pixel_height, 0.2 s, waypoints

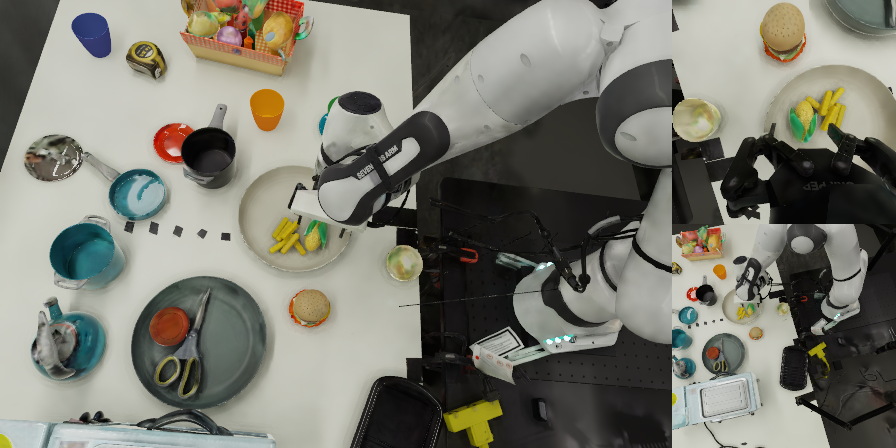R 103 915 361, -7 97 -25, -96 0 27, 87. Camera 963, 14 92 37, 99 -15 0

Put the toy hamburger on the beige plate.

R320228052500499501499
